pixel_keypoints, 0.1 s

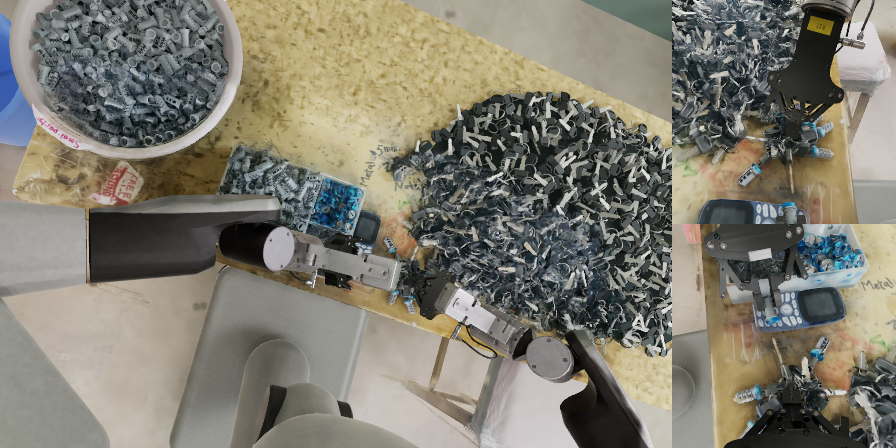R 139 103 802, -68 -38 63, 51 -86 4, 0. L 35 70 780, 55 18 82, -21 97 -7, 11. Camera 804, 19 -4 -98

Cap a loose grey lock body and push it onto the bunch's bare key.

R638639508578596509583582510 L480551505519571503522555502
